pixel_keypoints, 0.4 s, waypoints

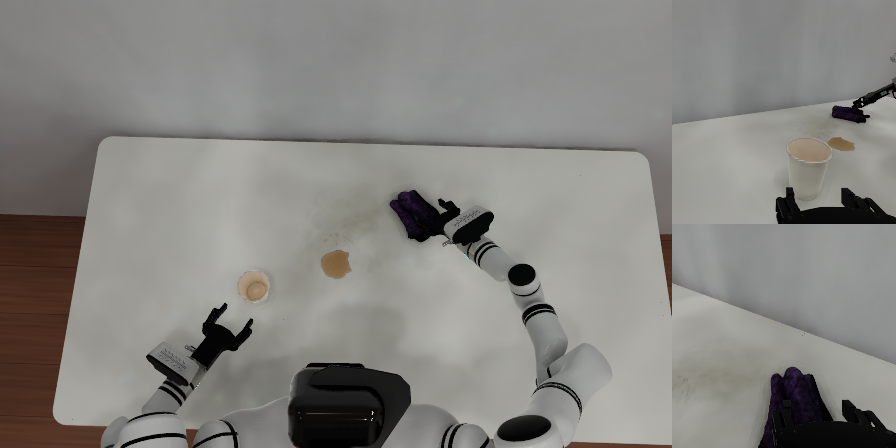R 225 -30 1346, -42 -45 79, 85 -51 16, 62. L -222 206 1259, 45 -61 65, 87 48 -15, 61. Camera 1325, 0 -30 -95

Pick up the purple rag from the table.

R619516513576493511603468512 L368701500416654500384624500
